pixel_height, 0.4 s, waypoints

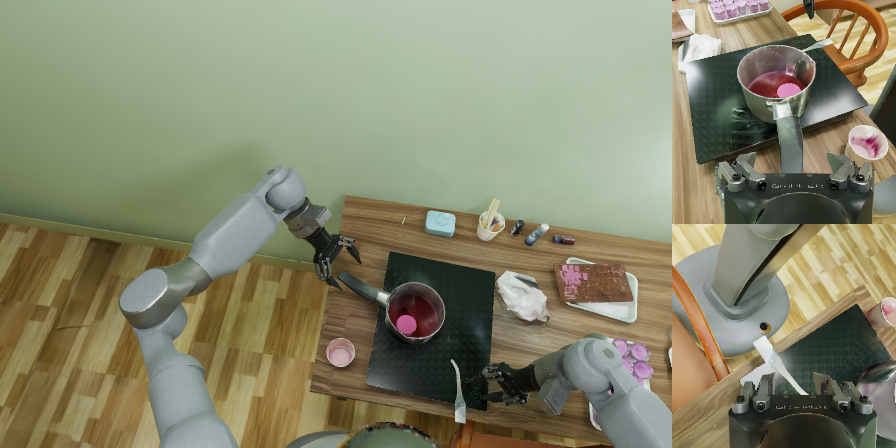R 336 1135 176, -49 87 0, -64 -36 68, 46. L 48 1107 442, 54 76 -36, -56 0 -83, 86. Camera 1288, 1 88 47, 100 -1 0

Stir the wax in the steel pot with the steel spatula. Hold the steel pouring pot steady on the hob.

R471400133501470481499 L350275182500500500501
